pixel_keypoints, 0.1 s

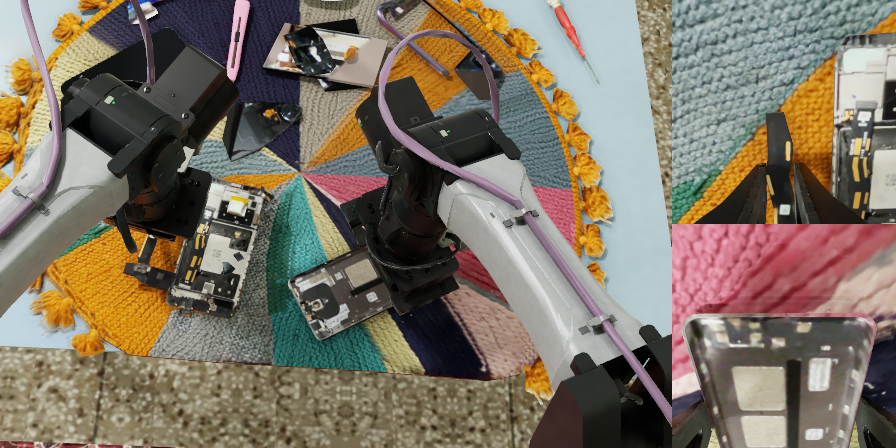R 51 48 913, -18 44 88, 45 83 -32, 73. L -181 -9 884, -12 24 96, 96 27 5, 14. Camera 861, 14 -40 -91

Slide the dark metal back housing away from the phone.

R591483496535517492588609500 L272404481303454485284447486
